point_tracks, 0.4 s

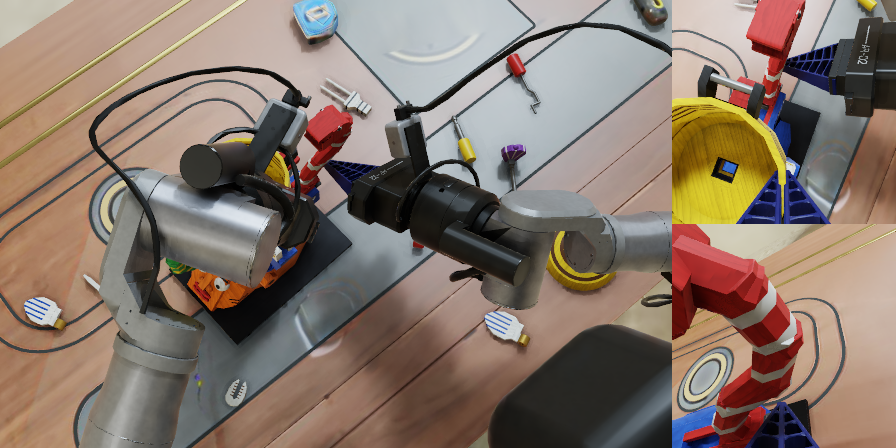R -8 -77 1190, -75 -41 51, 65 -39 65, 0. L -59 -26 1030, 22 -14 97, 90 40 -14, 4. Camera 1201, 0 -34 -94
0: (404.4, 201.8, 1.129)
1: (324.7, 166.7, 1.183)
2: (335.0, 161.3, 1.196)
10: (249.2, 214.6, 0.914)
11: (292.2, 204.8, 1.028)
12: (272.6, 196.0, 1.032)

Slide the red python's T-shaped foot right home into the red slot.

0: (404.0, 203.0, 1.131)
1: (324.9, 168.0, 1.186)
2: (335.3, 162.5, 1.199)
10: (249.2, 214.4, 0.914)
11: (290.4, 203.9, 1.028)
12: (274.2, 196.7, 1.031)
